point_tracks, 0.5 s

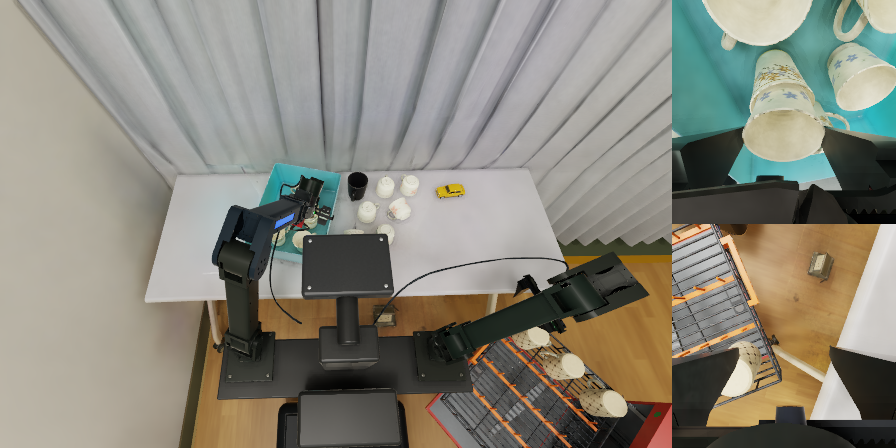R 577 262 943, -21 49 85, -31 -86 42, 83. L -90 -47 1027, 3 -5 100, -94 -35 1, 66. Camera 993, 0 -47 -88
0: (555.5, 298.4, 0.842)
1: (533.5, 326.1, 0.922)
2: (514.5, 293.4, 0.965)
10: (304.5, 210.0, 0.907)
11: (297.1, 205.5, 1.027)
12: (321.1, 214.5, 1.026)

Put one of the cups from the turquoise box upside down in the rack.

0: (542.3, 284.9, 0.834)
1: (516.5, 314.5, 0.911)
2: (499.6, 281.1, 0.954)
10: (304.0, 198.1, 0.862)
11: (305.5, 197.4, 0.983)
12: (318.8, 201.0, 0.979)
